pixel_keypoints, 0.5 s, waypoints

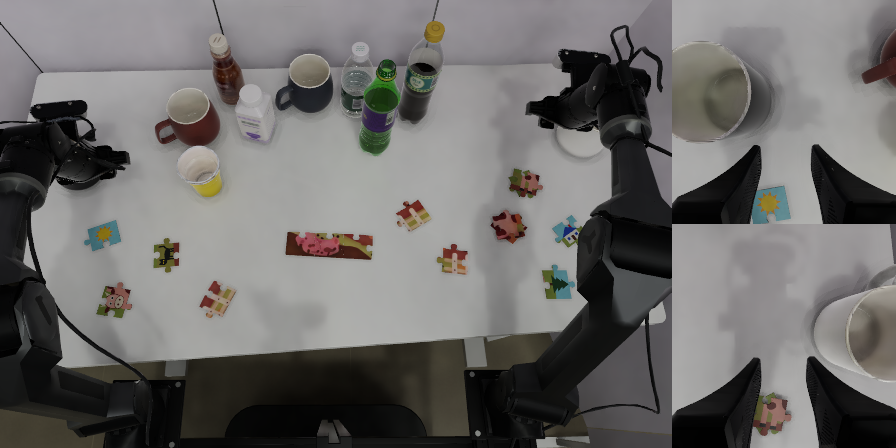R 399 -190 880, 5 -1 100, 99 10 -5, 36. L -414 -95 838, -11 2 99, 98 -15 11, 41. Camera 848, 2 -35 -94

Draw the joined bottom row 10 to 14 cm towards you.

R727338487681362488715359490 L257438485307455486268456488
